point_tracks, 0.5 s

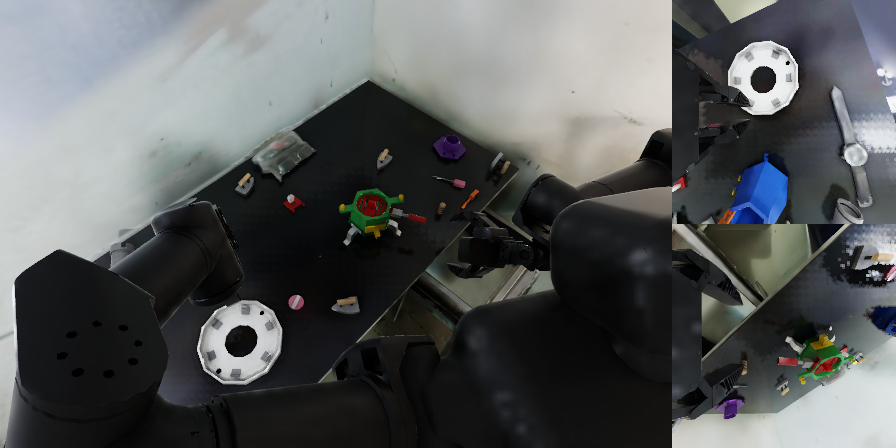R 262 43 864, -46 -4 89, 6 -100 -2, 94. L -215 141 752, 1 56 83, -45 -74 50, 23. Camera 767, 1 -56 -83
0: (490.0, 247.4, 0.757)
1: (446.0, 266.6, 0.865)
2: (449.2, 217.9, 0.863)
10: (213.9, 265.9, 0.653)
11: (227.6, 284.6, 0.763)
12: (234.1, 302.0, 0.741)

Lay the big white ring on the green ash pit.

0: (490.0, 247.3, 0.757)
1: (446.0, 266.5, 0.865)
2: (449.2, 217.8, 0.863)
10: (207.9, 272.1, 0.659)
11: (221.7, 289.6, 0.769)
12: (228.5, 307.0, 0.748)
